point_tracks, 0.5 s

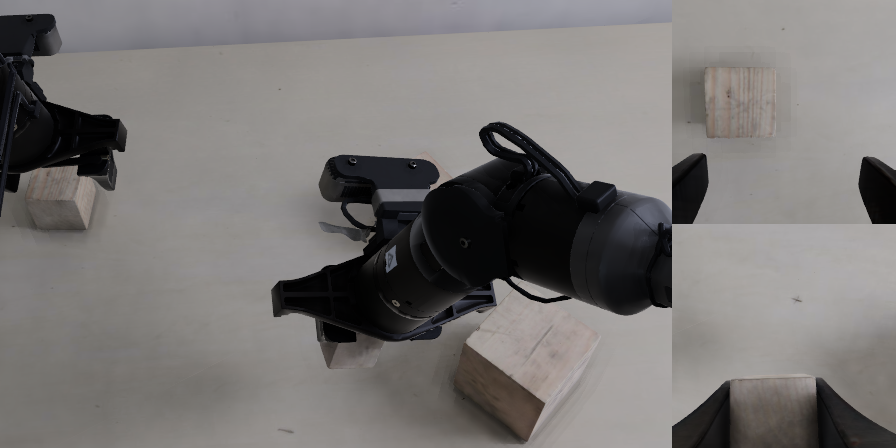R 13 77 662, -34 37 86, 93 3 36, 38. L -245 -44 751, 10 38 92, 99 -2 -10, 84. Camera 686, 0 -59 -81
0: (418.0, 272.6, 0.558)
1: (317.3, 323.5, 0.651)
2: (386.7, 322.3, 0.672)
10: (-5.7, 105.0, 0.641)
11: (115.1, 172.7, 0.746)
12: (1.8, 175.4, 0.757)

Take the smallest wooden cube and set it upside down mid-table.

0: (387.5, 300.2, 0.601)
1: (327.0, 331.6, 0.708)
2: (347.1, 321.2, 0.715)
10: (-9.8, 101.4, 0.655)
11: (101.8, 168.0, 0.765)
12: (-13.4, 166.8, 0.769)
